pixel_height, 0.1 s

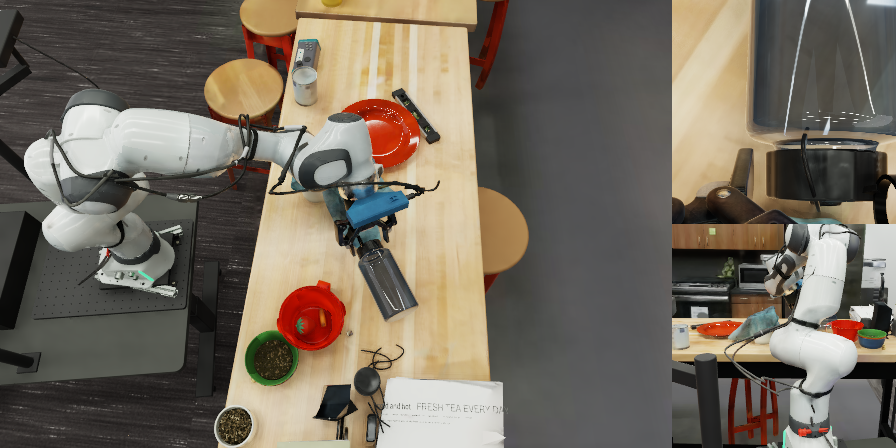R 83 969 427, 20 86 -46, -92 0 -40, 87. Camera 1040, 0 89 45, 100 0 0

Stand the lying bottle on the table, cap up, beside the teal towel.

R370250055501500500501
